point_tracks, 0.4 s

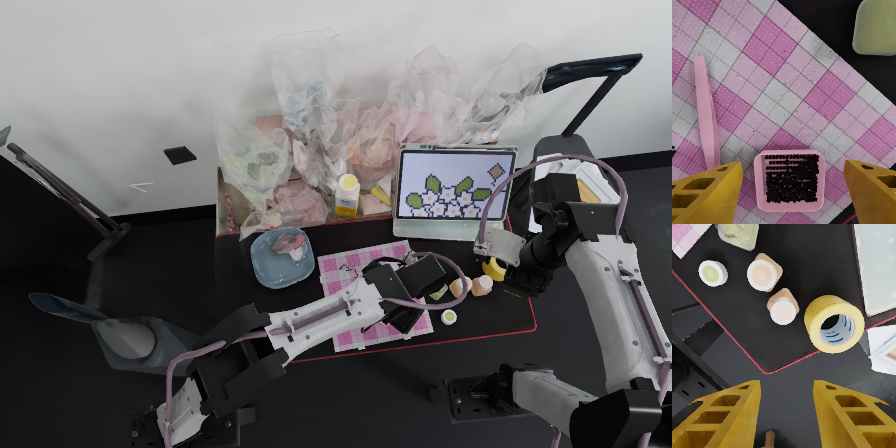R 334 92 754, 2 38 92, 42 -84 34, 35. L 114 165 850, 15 24 96, 77 58 -26, 68. Camera 882, -1 -39 -92
0: (545.6, 253.4, 0.643)
1: (512.2, 287.2, 0.744)
2: (520.2, 260.8, 0.763)
10: (389.3, 299.4, 0.735)
11: (407.9, 316.3, 0.838)
12: (373.9, 289.8, 0.861)

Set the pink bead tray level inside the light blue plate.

0: (545.5, 253.2, 0.643)
1: (512.1, 287.2, 0.744)
2: (520.2, 260.7, 0.763)
10: (386.9, 301.7, 0.746)
11: (404.0, 319.6, 0.850)
12: (370.1, 293.0, 0.873)
